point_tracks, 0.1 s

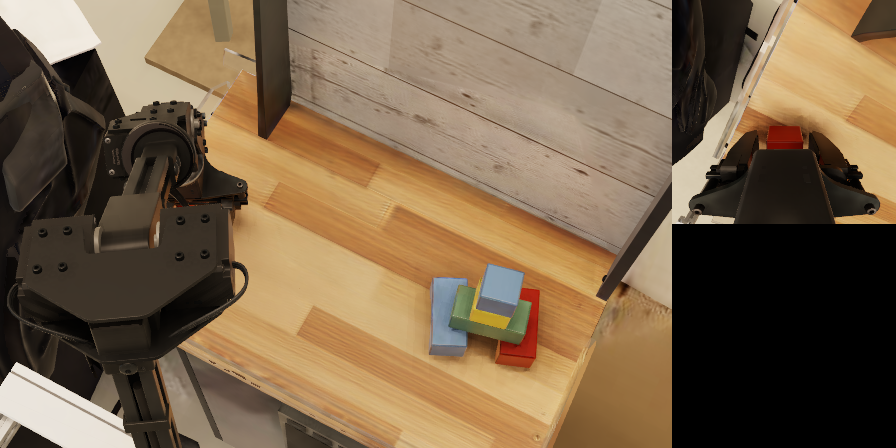R -124 -9 926, 0 39 92, 100 -1 0, 48. Camera 870, 0 -40 -92
0: (173.5, 151.3, 0.815)
1: (154.2, 213.6, 0.925)
2: (232.0, 213.1, 0.926)

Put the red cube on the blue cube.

0: (173.8, 152.7, 0.817)
1: (154.4, 216.7, 0.927)
2: (232.1, 215.5, 0.927)
